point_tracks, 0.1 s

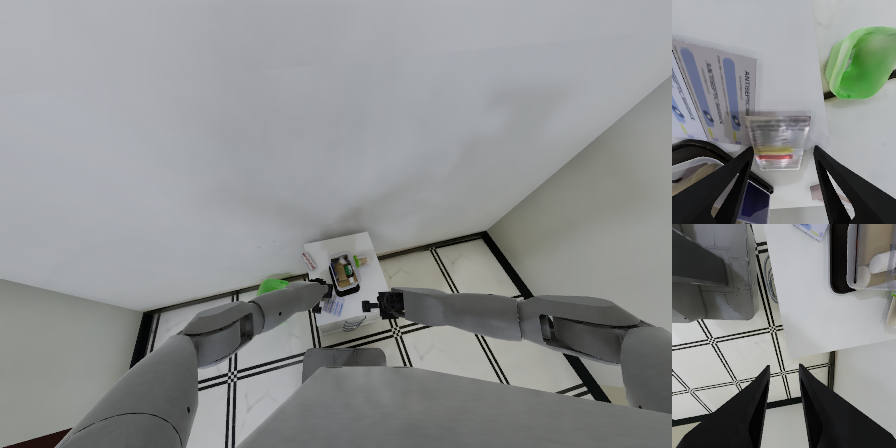R 208 364 880, 0 47 88, -5 -88 47, 33. L -75 345 1039, 1 37 93, -99 -12 6, 71. Base. Camera 1074, 0 -54 -84
0: (390.3, 304.1, 0.774)
1: (384.6, 314.0, 0.867)
2: (382.6, 301.0, 0.892)
10: (319.4, 289.2, 0.928)
11: (312.8, 289.6, 1.042)
12: (330.2, 292.1, 1.037)
base: (0.000, 0.000, 0.000)

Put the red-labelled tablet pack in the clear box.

10: (319.5, 289.2, 0.928)
11: (313.3, 289.7, 1.042)
12: (329.8, 292.0, 1.037)
